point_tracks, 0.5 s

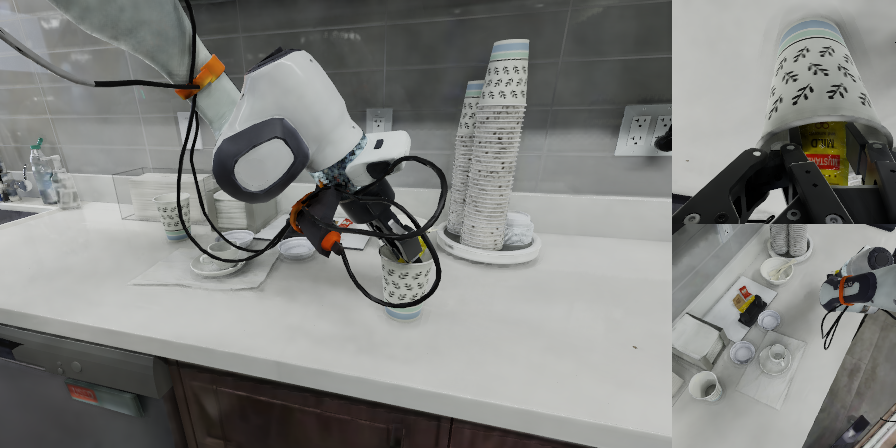R 116 55 537, 54 69 48, -36 -32 88, 36. Camera 343, -2 -94 -35
0: (371.1, 204.4, 0.479)
1: (417.7, 265.5, 0.512)
2: (398.5, 251.1, 0.561)

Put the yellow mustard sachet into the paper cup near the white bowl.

0: (376.5, 208.3, 0.482)
1: (425.9, 270.5, 0.508)
2: (401.1, 252.1, 0.570)
